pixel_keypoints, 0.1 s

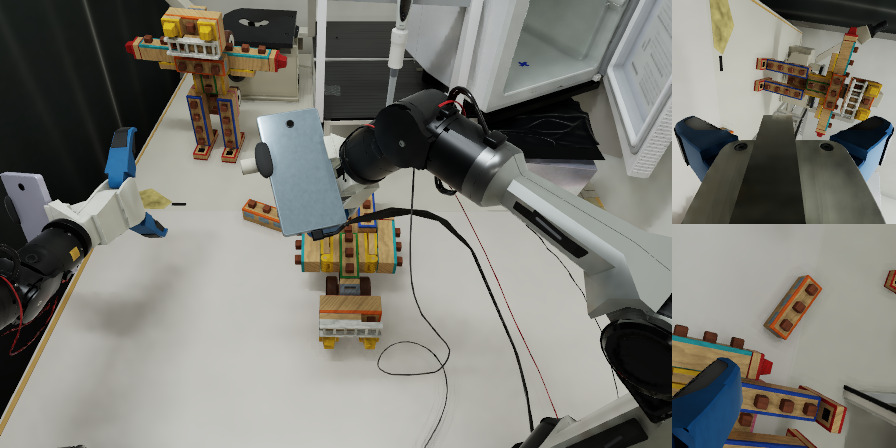R -39 -21 686, -44 27 86, -22 -96 18, 46. L -304 -71 750, 8 -48 87, -10 -87 -48, 47. Camera 705, 5 -66 -75

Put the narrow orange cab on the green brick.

R496425544459502527455437534 L276486500307403499320464502
